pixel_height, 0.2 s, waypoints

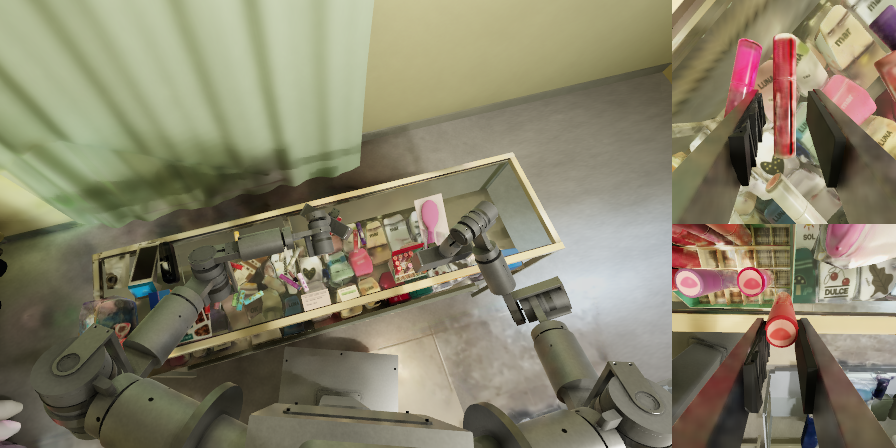R 330 1161 334, 0 100 1, 96 0 28, 15. L 13 1230 505, 17 94 29, 86 0 -51, 25. Camera 1272, 2 92 38, 100 -2 0

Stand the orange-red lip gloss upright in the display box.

R431267108500500500485 L333226037500500500498
